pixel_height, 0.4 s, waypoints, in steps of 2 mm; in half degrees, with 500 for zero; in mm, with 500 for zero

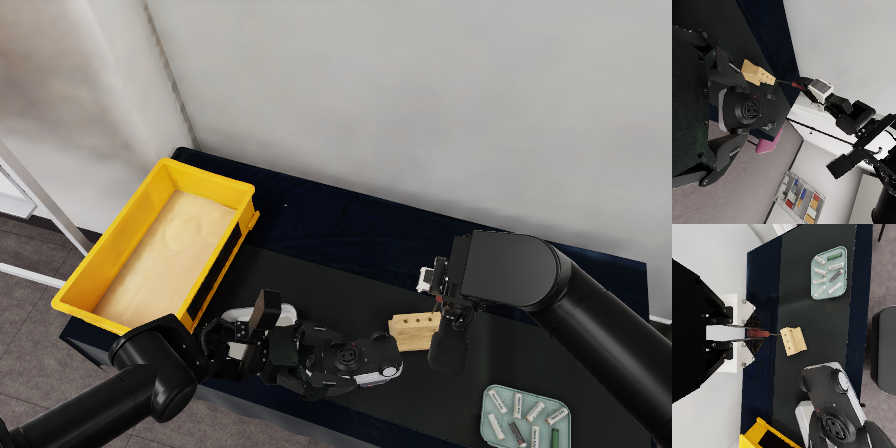R 204 837 384, 11 92 37, -96 1 26, 21. L 30 836 243, 93 38 3, 16 -34 -93, 76. Camera 1058, 0 84 53, 100 0 0

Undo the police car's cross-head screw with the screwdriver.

R443289111500500500479 L356358096552520541460
